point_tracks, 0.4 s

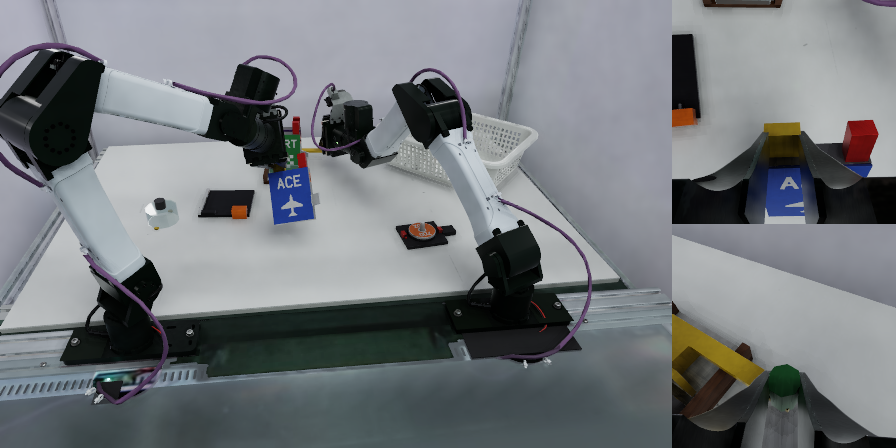R -29 -218 1305, -48 -37 79, 88 -27 40, 22. L -118 -128 988, 17 -4 99, 98 -14 -17, 24. Camera 607, 0 -83 -56
0: (347.5, 153.6, 1.210)
1: (318.1, 143.4, 1.297)
2: (331.9, 140.3, 1.313)
10: (258.0, 154.6, 0.870)
11: (287.7, 158.8, 0.984)
12: (267.0, 162.3, 0.992)

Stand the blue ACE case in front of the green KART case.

0: (347.5, 153.6, 1.210)
1: (321.7, 142.6, 1.301)
2: (328.4, 141.1, 1.309)
10: (254.8, 136.6, 0.881)
11: (276.0, 118.6, 0.986)
12: (266.4, 119.5, 0.989)
